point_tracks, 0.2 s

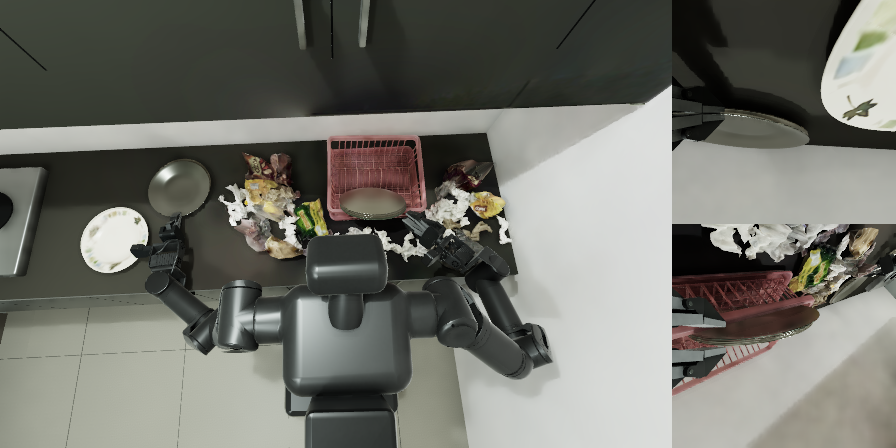R 250 -21 1146, -71 -61 35, 29 -71 -64, 22. L -603 -28 1272, -12 -75 66, -7 -65 -75, 2. Camera 1238, 0 -30 -95
0: (437.8, 239.7, 1.104)
1: (406.4, 222.2, 1.159)
2: (411.8, 213.2, 1.132)
10: (170.8, 241.2, 1.193)
11: (176.0, 214.7, 1.264)
12: (178.5, 218.5, 1.280)

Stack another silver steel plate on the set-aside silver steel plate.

0: (437.7, 239.7, 1.104)
1: (406.4, 222.1, 1.159)
2: (411.7, 213.3, 1.132)
10: (171.3, 241.5, 1.198)
11: (176.7, 215.2, 1.269)
12: (178.9, 218.8, 1.284)
